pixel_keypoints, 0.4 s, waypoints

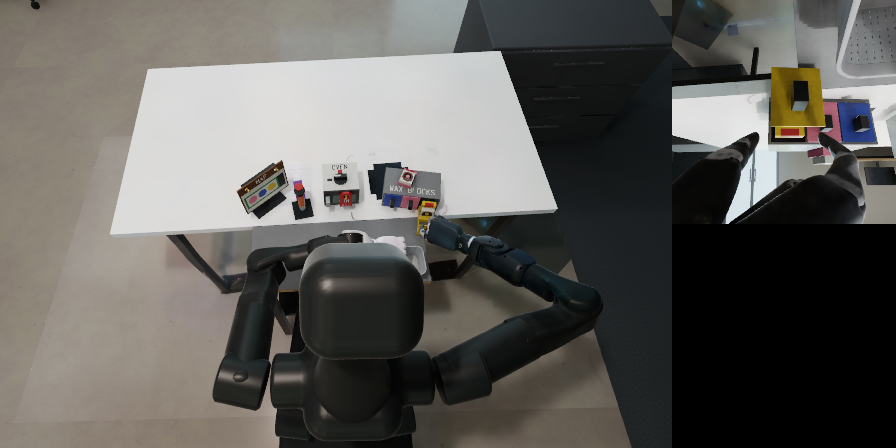R 300 10 1209, 5 -34 94, -100 -6 4, 55, tips 1 86 170, 0 156 180, -12 94 122, -29 102 125, -46 106 121. L 169 120 1196, -1 33 94, 100 3 0, 51, tips -3 98 159, -3 170 161, 11 110 106, 31 106 108, 49 108 108. Camera 1174, -1 -46 -89

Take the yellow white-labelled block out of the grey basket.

R606528500611506500584504500t500501500i500500500 L562549528570564525543564525i500500500
